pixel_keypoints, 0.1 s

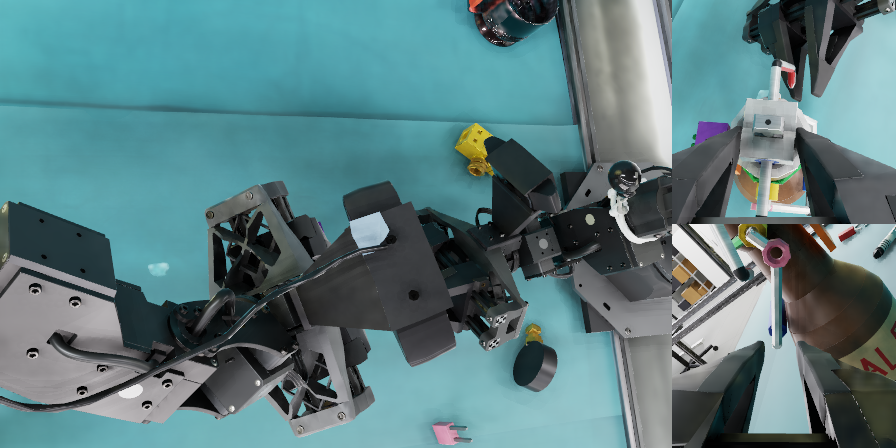R 40 66 665, -87 25 -42, -48 -57 66, 16. L 2 41 544, 41 -11 91, 38 92 -6, 28. Camera 696, 37 -21 -90

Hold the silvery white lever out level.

R652559497557638493533594498 L418642500509605501497567498
